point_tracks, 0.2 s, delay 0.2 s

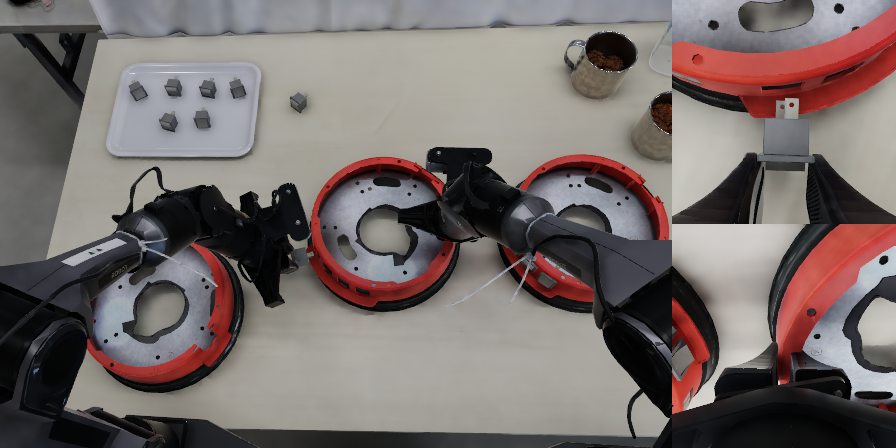R 173 3 845, 10 14 98, -99 -5 11, 8. L -71 50 836, 41 27 87, 27 88 -40, 24. Camera 853, -7 -38 -92
0: (463.5, 212.4, 0.727)
1: (463.7, 226.2, 0.843)
2: (444.0, 225.3, 0.846)
10: (241.6, 238.3, 0.731)
11: (290.6, 272.5, 0.827)
12: (283.6, 245.3, 0.845)

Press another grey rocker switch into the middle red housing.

0: (463.9, 215.3, 0.736)
1: (462.0, 229.8, 0.852)
2: (448.3, 229.0, 0.854)
10: (244.9, 236.7, 0.731)
11: (291.0, 268.5, 0.831)
12: (285.2, 244.9, 0.845)
